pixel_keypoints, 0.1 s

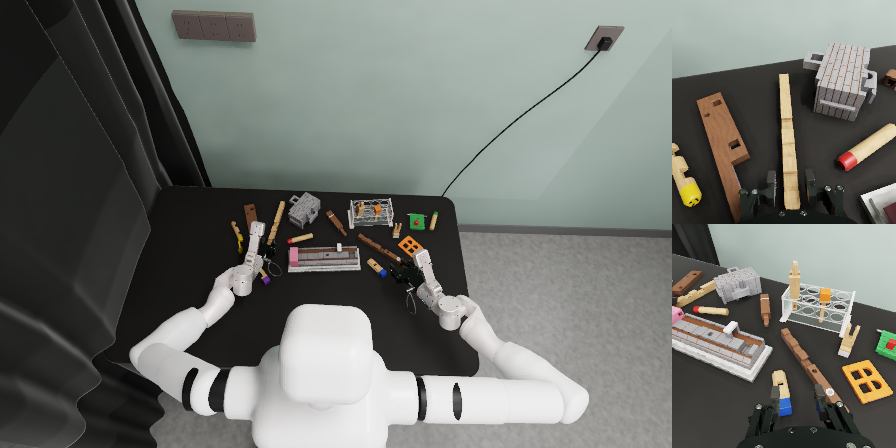R 207 136 1301, -44 -45 78, 88 -39 27, 35. L -251 65 1454, 16 -45 88, 98 19 -8, 30. Camera 1309, 3 -53 -85

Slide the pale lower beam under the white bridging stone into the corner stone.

R584593500554568499570555501 L423553502438528502428525501
